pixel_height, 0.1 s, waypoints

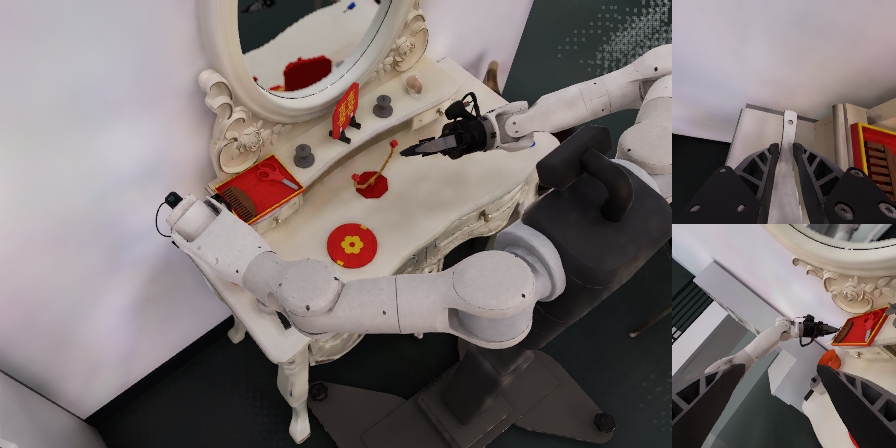R 164 946 759, -93 -9 -35, -28 80 53, 74. L -328 1139 713, -22 80 57, 66 -31 68, 15. Camera 1357, 0 85 52, 100 0 0

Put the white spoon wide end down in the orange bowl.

R415153410500500500501 L199218222501500500485
